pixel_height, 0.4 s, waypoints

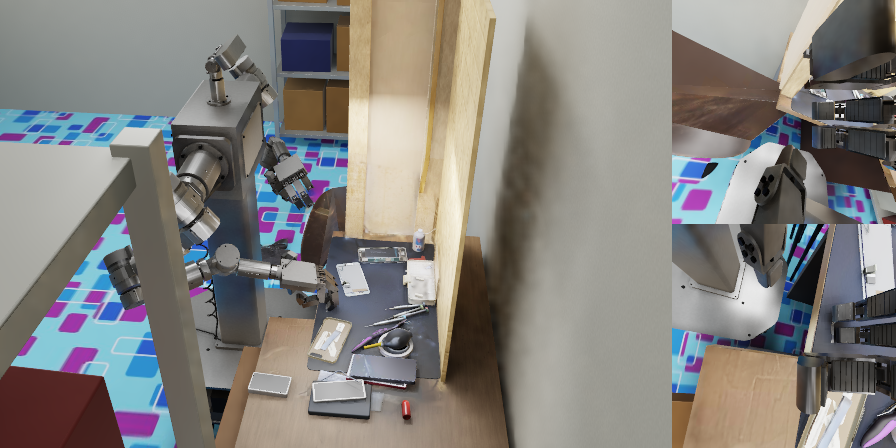R -88 1260 1459, -7 97 23, -89 -16 43, 84, tips -60 -47 147, -83 -140 146, -64 -167 144, -6 -90 64. L -126 1180 1849, 22 98 -4, 64 -17 -75, 21, tips -57 92 118, -57 116 114, -34 142 123, -11 105 31. Camera 1291, 0 56 83, 100 0 0

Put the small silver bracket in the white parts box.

R305296031501495500499i500500500m499499500 L299204111500500499501t500501499i500499499m500499500r500500499
